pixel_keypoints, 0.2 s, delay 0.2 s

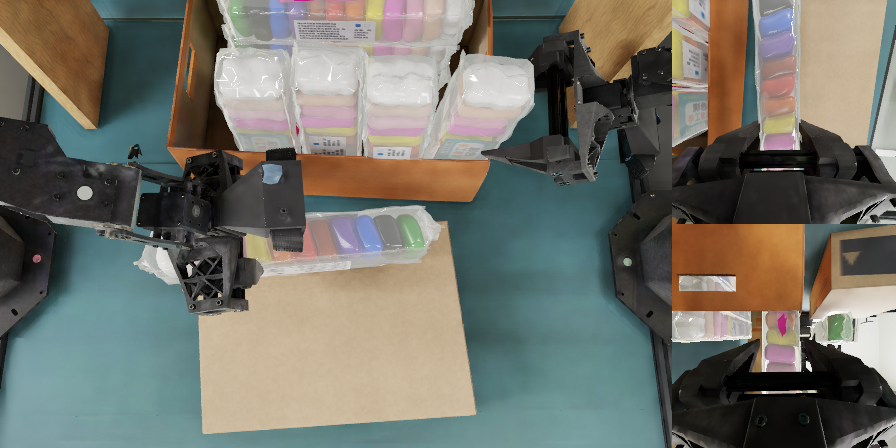R 171 -111 650, -83 9 55, -6 96 -26, 64. L -84 25 637, 39 21 89, 8 96 -26, 39. Camera 795, -1 -27 -96

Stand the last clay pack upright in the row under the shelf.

R798303473673283476675396474 L344482437420537453420509438
